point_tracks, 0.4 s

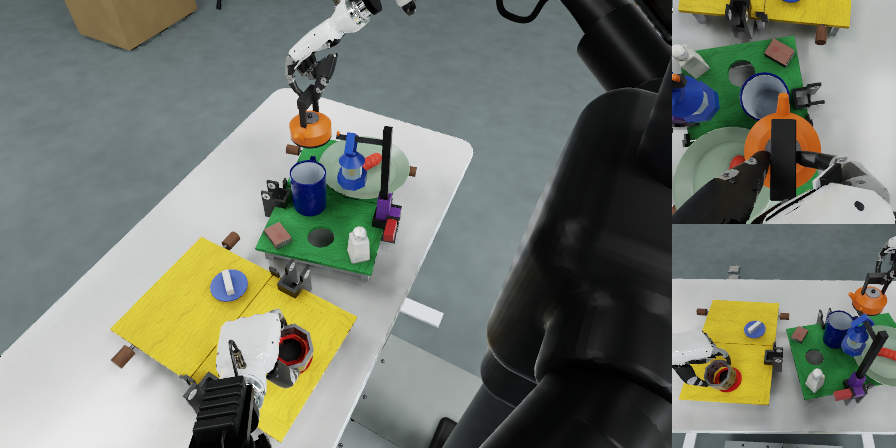R -52 -230 815, -17 88 45, -91 -31 27, 18, tips -17 122 198, -18 160 214, -29 117 165, -49 121 160, -70 124 156. L -71 184 661, 41 30 86, -28 -86 43, 63, tips 18 89 206, 19 180 207, 30 114 157, 51 119 153, 72 124 149. Camera 697, 0 -64 -77
0: (317.8, 27.9, 0.761)
1: (317.1, 100.8, 0.810)
2: (298.7, 95.9, 0.820)
3: (-0.017, 0.122, 0.198)
4: (-0.018, 0.160, 0.214)
5: (-0.029, 0.117, 0.165)
6: (-0.049, 0.121, 0.160)
7: (-0.070, 0.124, 0.156)
10: (240.5, 342.4, 0.557)
11: (282.2, 321.2, 0.679)
12: (295.2, 376.1, 0.643)
13: (0.018, 0.089, 0.206)
14: (0.019, 0.180, 0.207)
15: (0.030, 0.114, 0.157)
16: (0.051, 0.119, 0.153)
17: (0.072, 0.124, 0.149)

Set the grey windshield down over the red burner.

0: (317.9, 27.8, 0.761)
1: (312.8, 99.6, 0.812)
2: (303.0, 97.0, 0.817)
4: (-0.018, 0.159, 0.214)
10: (239.3, 338.2, 0.566)
11: (284.2, 332.0, 0.677)
12: (290.0, 356.9, 0.661)
